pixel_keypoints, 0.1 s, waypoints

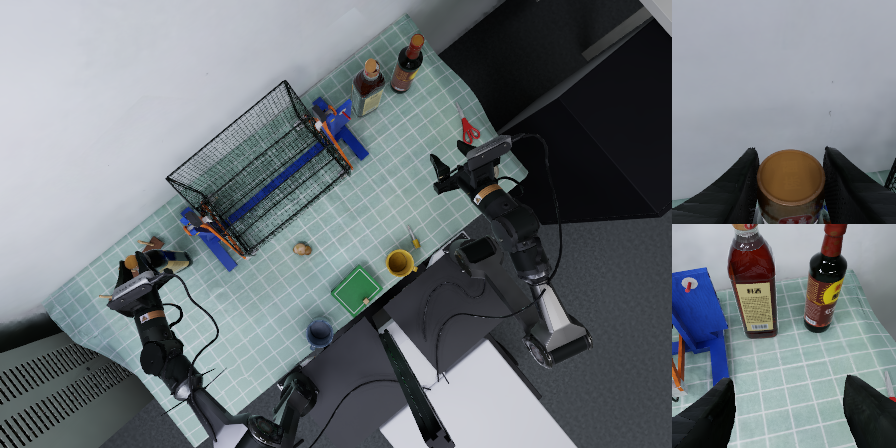R 241 -153 804, -36 -70 62, 89 -45 2, 59. L -448 83 821, -47 -80 37, 87 -50 1, 32. Camera 1085, 0 -4 -100

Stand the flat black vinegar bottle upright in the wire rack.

R644449501594409500628381500 L308636457293555447285563447
